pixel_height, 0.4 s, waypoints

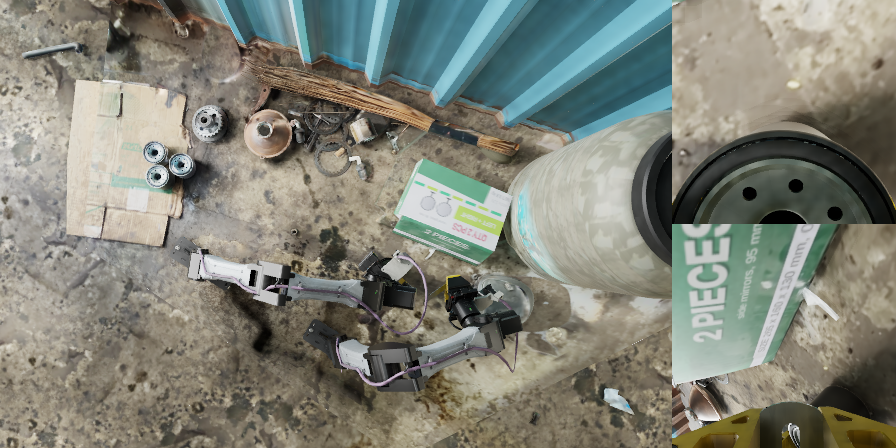R 307 1327 -95, -22 72 66, 3 68 -73, 22. L 149 1415 -66, 27 91 32, 74 1 -67, 94. Camera 1467, 0 100 5, 100 0 0

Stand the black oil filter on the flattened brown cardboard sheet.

R450282140500500500478 L388270051500500500496
